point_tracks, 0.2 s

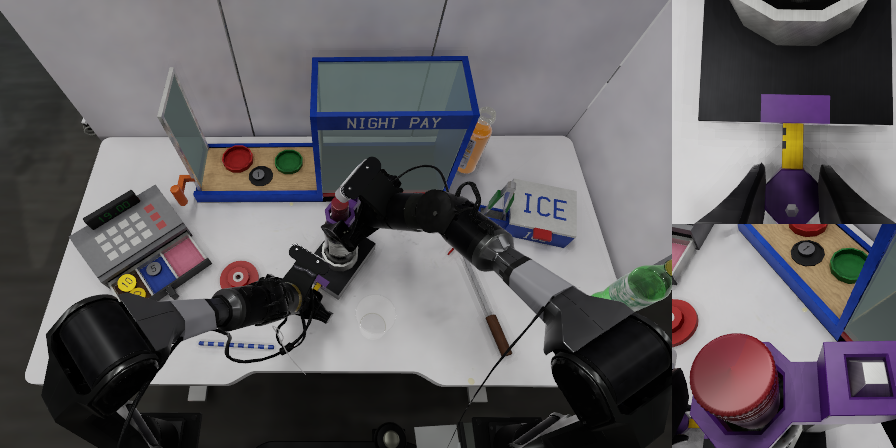R 17 -28 747, -62 -6 79, 57 -72 39, 99. L -55 146 857, 24 13 96, 84 48 -27, 27. Camera 855, -1 -47 -88
0: (395.0, 210.4, 0.653)
1: (326.1, 232.6, 0.724)
2: (364.0, 184.9, 0.770)
10: (288.5, 298.3, 0.741)
11: (318.4, 302.1, 0.851)
12: (299.4, 289.9, 0.863)

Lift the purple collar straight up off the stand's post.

0: (395.1, 209.5, 0.652)
1: (325.8, 230.7, 0.723)
2: (364.3, 182.8, 0.769)
10: (288.5, 298.2, 0.741)
11: (316.2, 300.5, 0.852)
12: (301.6, 291.2, 0.861)
